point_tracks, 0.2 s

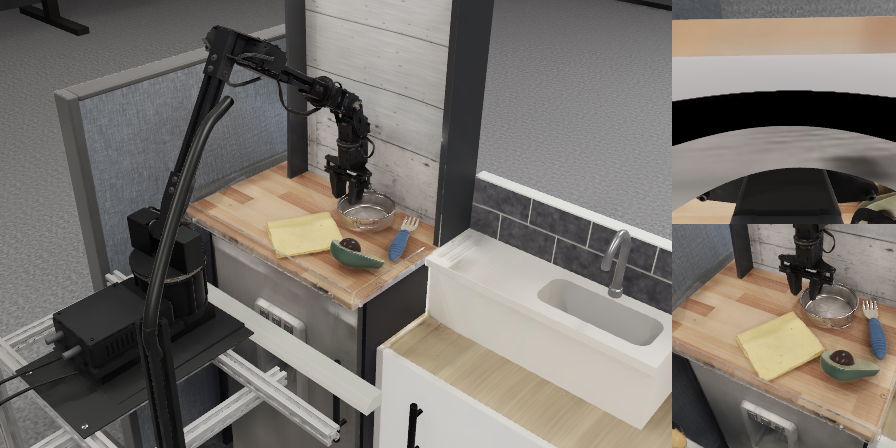R 19 -52 1287, 0 86 51, 72 36 -60, 26. Camera 657, 0 -85 -52
0: (347.8, 127.8, 1.226)
1: (337.3, 188.9, 1.301)
2: (357.0, 197.9, 1.274)

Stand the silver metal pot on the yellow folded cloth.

0: (347.4, 133.4, 1.229)
1: (337.5, 193.9, 1.304)
2: (355.7, 202.5, 1.278)
